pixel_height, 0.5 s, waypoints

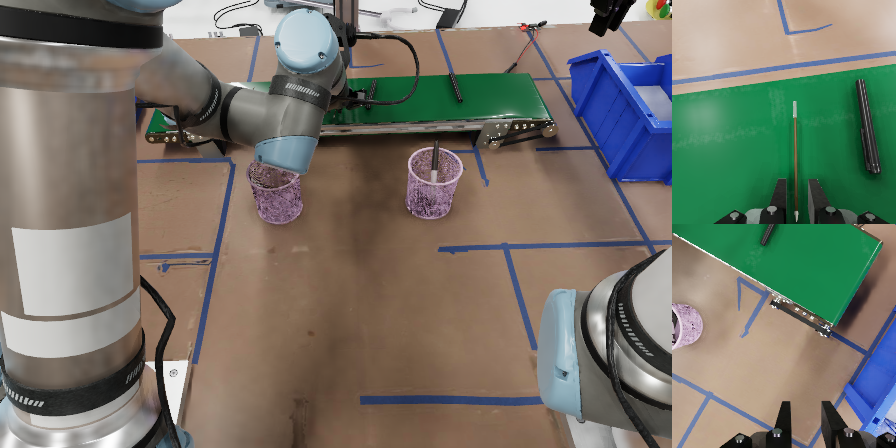R 370 321 608, -3 100 4, 85 0 52, 23. L -18 522 710, 10 77 63, 99 0 -16, 16. Camera 614, -2 78 63, 100 3 0

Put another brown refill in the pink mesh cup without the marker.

R605024293500500500499 L335109082500500500500
